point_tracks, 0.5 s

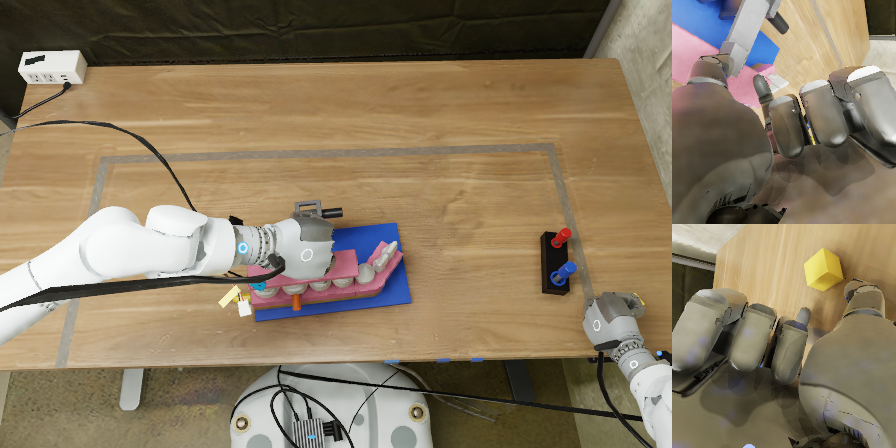R 544 170 1033, 74 -20 64, 51 78 -36, 43, tips -67 -138 228, -63 -192 230, -31 -146 129, -10 -149 126, 9 -156 117. L -50 44 896, -4 -20 98, 99 -11 2, 24, tips -50 148 217, -49 181 219, -20 149 122, 1 151 118, 20 157 110. Camera 1036, 0 -42 -91
0: (592.6, 333.0, 0.957)
1: (608.8, 298.9, 1.045)
2: (631.9, 326.7, 1.022)
3: (-0.067, -0.138, 0.228)
4: (-0.063, -0.192, 0.230)
5: (-0.031, -0.146, 0.129)
6: (-0.010, -0.149, 0.126)
7: (0.009, -0.156, 0.117)
10: (304.8, 270.9, 0.778)
11: (318.9, 248.8, 0.896)
12: (292.5, 251.8, 0.895)
13: (-0.050, 0.148, 0.217)
14: (-0.049, 0.181, 0.219)
15: (-0.020, 0.149, 0.122)
16: (0.001, 0.151, 0.118)
17: (0.020, 0.157, 0.110)

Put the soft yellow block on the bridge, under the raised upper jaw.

0: (601.6, 325.3, 0.959)
1: (616.8, 291.4, 1.047)
2: (641.0, 320.3, 1.023)
4: (-0.063, -0.191, 0.230)
10: (304.8, 271.0, 0.778)
11: (319.8, 248.7, 0.896)
12: (291.5, 251.9, 0.895)
14: (-0.049, 0.180, 0.218)
